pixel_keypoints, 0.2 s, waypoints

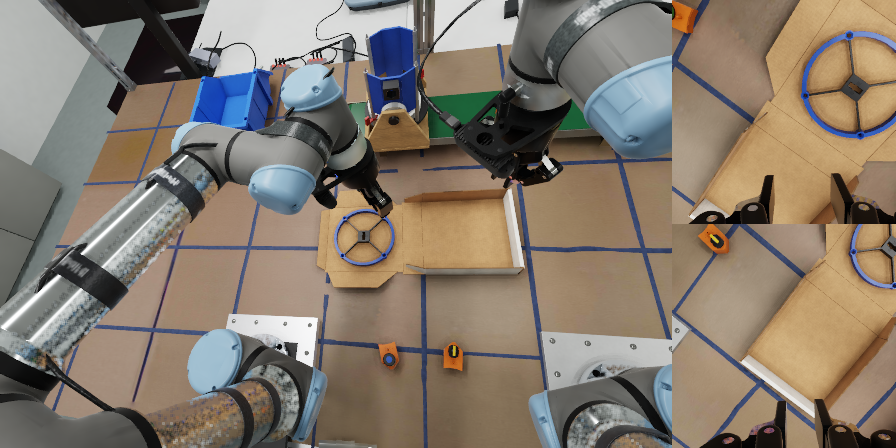R 273 -78 558, 22 41 89, -57 -68 46, 22. L 85 -37 702, 37 47 80, -47 -64 60, 42. Camera 859, -22 -41 -89

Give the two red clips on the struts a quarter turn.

R686357501678442498656416502 L506383503522428499534454504
